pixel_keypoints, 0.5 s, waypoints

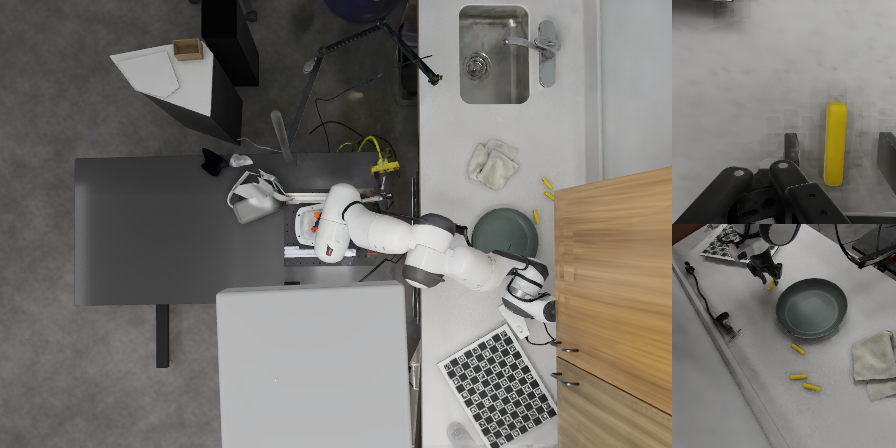R 657 275 1990, -2 3 100, -59 -81 1, 50. Camera 2010, 1 -2 -100

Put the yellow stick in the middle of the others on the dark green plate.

R689617501682621501672602501
